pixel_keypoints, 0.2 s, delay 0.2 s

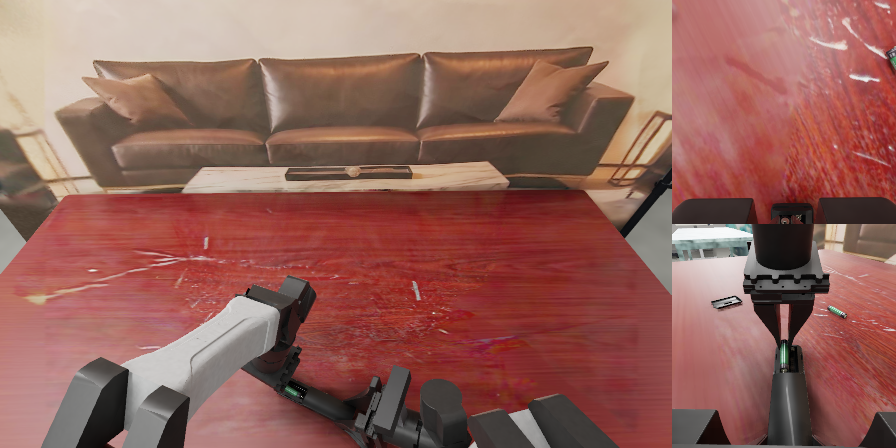R 15 340 651, -88 -10 46, 42 -63 66, 33. L -98 297 675, -26 61 75, 42 -63 66, 8. Camera 703, 0 -73 -69

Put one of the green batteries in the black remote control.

R575831500505811511514780499 L457695466451711480441741469
